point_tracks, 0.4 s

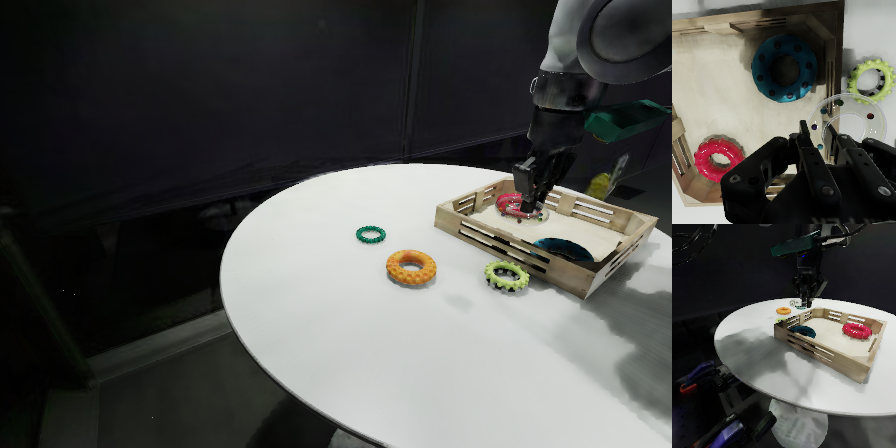R 347 -33 568, 4 86 51, -87 28 -40, 22. Camera 365, -4 -87 -49
0: (554.0, 137.2, 0.506)
1: (540.2, 202.0, 0.576)
2: (525.1, 208.1, 0.559)

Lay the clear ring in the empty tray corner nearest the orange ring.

0: (507.2, 134.2, 0.619)
1: (497.4, 190.6, 0.682)
2: (491.2, 192.8, 0.673)
